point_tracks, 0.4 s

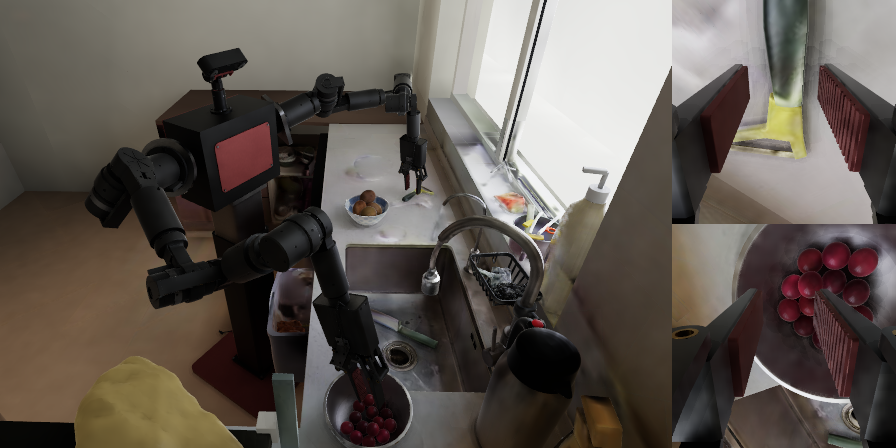R 64 322 760, 27 89 36, -78 -2 63, 31. L 303 -141 1594, 12 75 65, -75 -36 55, 43. Camera 824, 0 -82 -57
0: (353.9, 345.3, 0.717)
1: (381.8, 399.5, 0.744)
2: (359.1, 391.8, 0.776)
10: (413.0, 162.4, 1.515)
11: (406.1, 185.7, 1.611)
12: (419.7, 190.7, 1.577)

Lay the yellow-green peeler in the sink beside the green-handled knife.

0: (353.9, 345.2, 0.717)
1: (382.4, 399.6, 0.743)
2: (358.6, 391.6, 0.776)
10: (413.1, 165.5, 1.524)
11: (406.0, 188.4, 1.620)
12: (419.9, 193.6, 1.585)
